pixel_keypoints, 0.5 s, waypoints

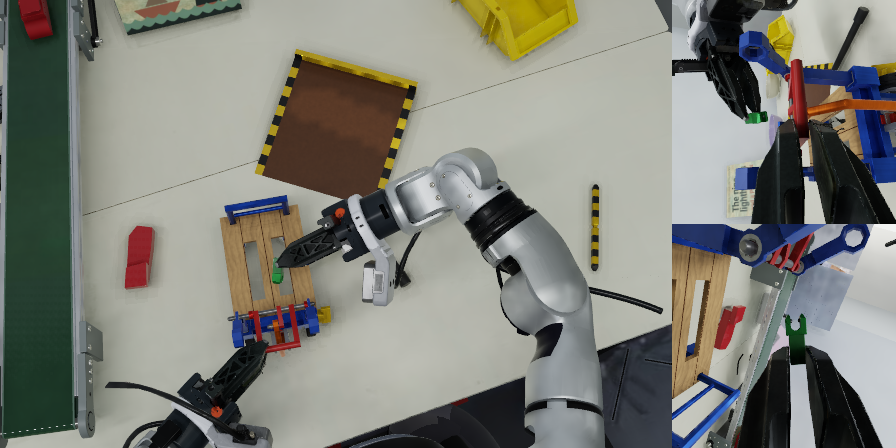R -54 40 816, -87 43 22, -23 4 -97, 8. L -83 137 807, 62 -67 41, 4 55 84, 7. Camera 947, 0 -34 -94

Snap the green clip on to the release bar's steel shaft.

R512480497425568490422577501 L346818500425694496423683504
